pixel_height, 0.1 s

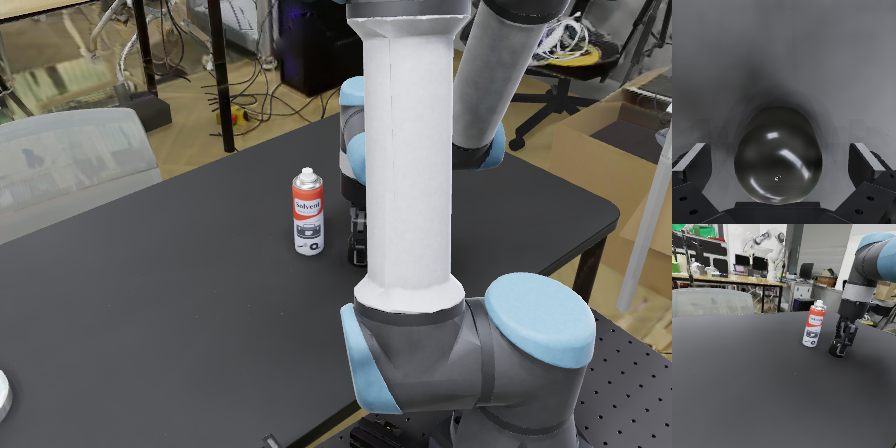R 46 743 967, 1 100 -1, -8 0 -100, 85. Camera 776, 0 59 81, 100 0 0

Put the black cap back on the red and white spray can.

R363246028500501500500
